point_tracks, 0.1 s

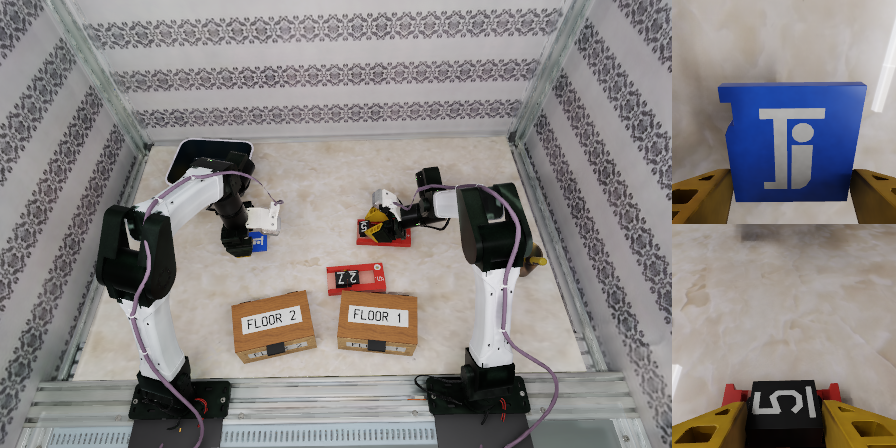R 85 5 1027, -89 21 41, 5 -83 55, 34. L -218 40 980, 8 56 82, 8 82 -57, 56. Camera 893, -3 -56 -83
0: (415.1, 215.5, 0.978)
1: (369.3, 234.8, 1.012)
2: (369.5, 217.2, 1.042)
10: (231.6, 211.3, 0.881)
11: (245.5, 253.7, 0.959)
12: (246.9, 227.5, 1.002)

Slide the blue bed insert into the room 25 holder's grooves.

0: (415.4, 217.4, 0.984)
1: (369.7, 235.1, 1.018)
2: (369.8, 219.9, 1.044)
10: (231.6, 211.3, 0.881)
11: (245.5, 252.5, 0.961)
12: (246.8, 228.7, 1.000)
